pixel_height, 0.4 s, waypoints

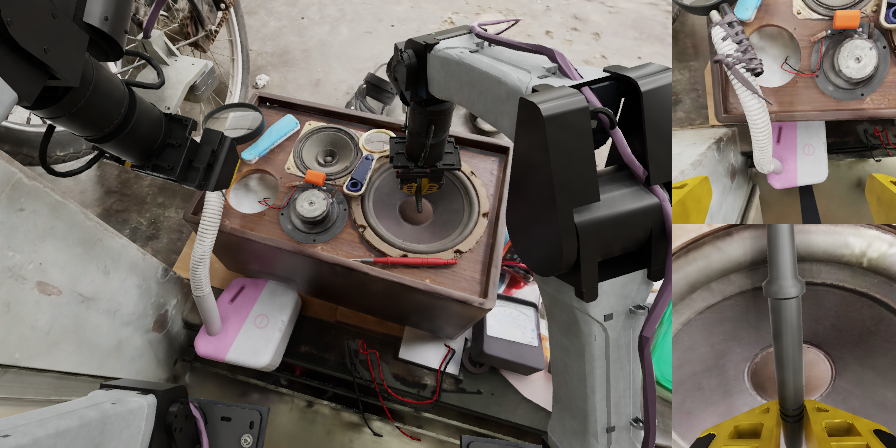R 107 541 343, 2 100 -9, 100 -3 -5, 11. L -192 349 263, 10 95 29, 95 0 -32, 79. Camera 565, -5 89 46, 100 6 0

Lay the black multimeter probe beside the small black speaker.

R378200041508542500489 L190164216500500500501
